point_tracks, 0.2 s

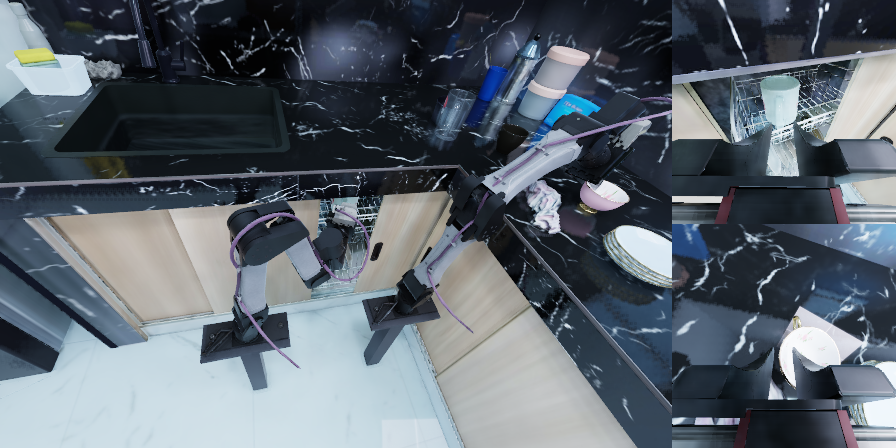R 656 -109 711, 79 21 58, 38 57 -73, 29. L 23 -27 866, 19 -80 57, 98 21 -3, 33. Camera 416, 11 -68 -72
0: (578.2, 166.0, 0.641)
1: (581.3, 177.3, 0.729)
2: (601.4, 186.0, 0.693)
10: (336.2, 247.9, 0.798)
11: (351.6, 217.2, 0.866)
12: (335.0, 213.6, 0.867)

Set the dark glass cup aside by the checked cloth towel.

0: (578.4, 166.2, 0.639)
1: (581.6, 177.3, 0.727)
2: (602.1, 186.4, 0.690)
10: (336.2, 247.9, 0.798)
11: (351.7, 217.1, 0.866)
12: (334.8, 213.6, 0.867)
